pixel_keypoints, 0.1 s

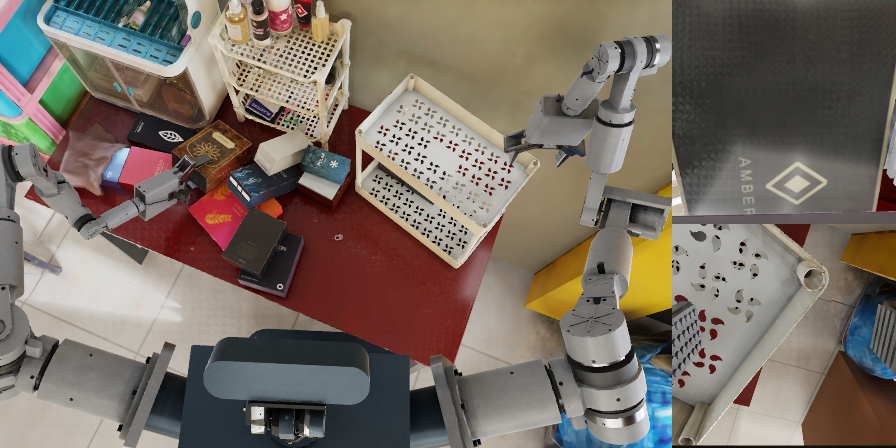R 397 -127 1079, 3 34 94, 100 6 -5, 81. L -337 -142 1383, 62 -48 62, -27 61 75, 65. Camera 1334, 0 -33 -94

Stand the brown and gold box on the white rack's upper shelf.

L330447485368424474370406496
